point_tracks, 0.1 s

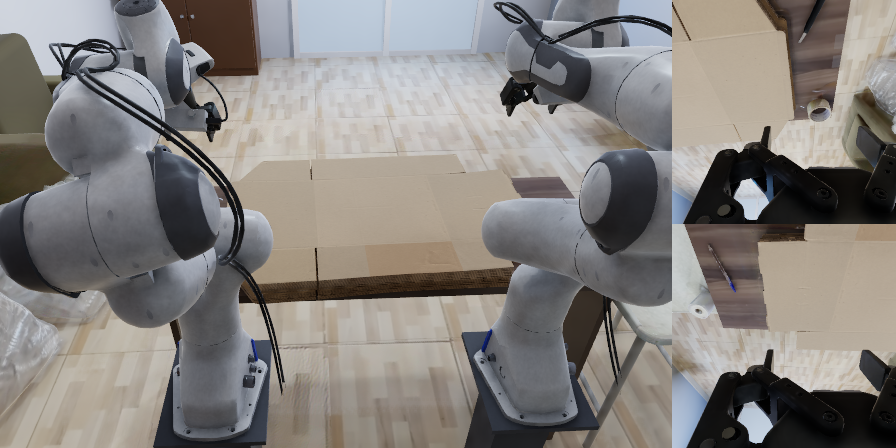R 417 -241 1146, 0 43 90, -100 6 -3, 88. L -310 -182 1131, 0 47 88, -100 -4 2, 88. Camera 895, 0 -80 -60
0: (549.1, 74.4, 1.038)
1: (553.4, 111.0, 1.148)
2: (504.3, 113.9, 1.144)
10: (175.4, 100.5, 1.026)
11: (165.6, 137.7, 1.133)
12: (215.6, 139.5, 1.130)

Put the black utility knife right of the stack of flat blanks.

10: (167.2, 139.9, 1.069)
11: (159.5, 177.3, 1.171)
12: (205.3, 184.1, 1.155)
